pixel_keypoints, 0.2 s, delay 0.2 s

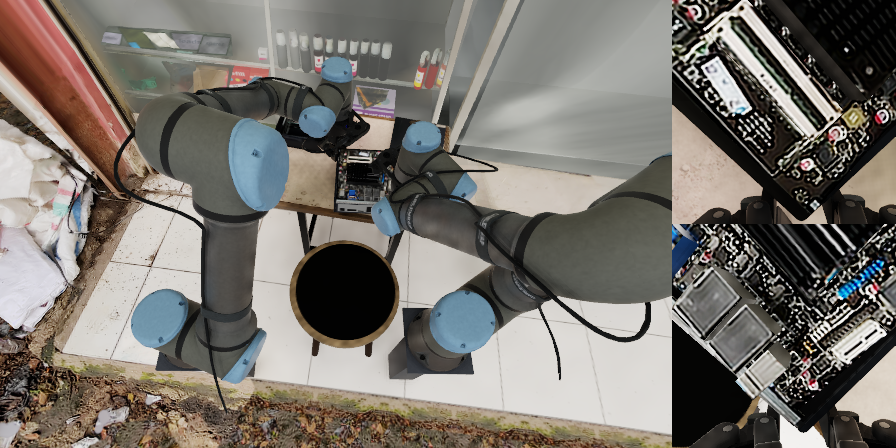R 173 -45 1047, -4 44 90, 74 -59 32, 31. L 8 -218 1137, 2 50 87, -74 60 -32, 34. Camera 968, 1 -47 -89

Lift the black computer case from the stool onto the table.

R566442506555479509563470502 L506350510502396513510388506
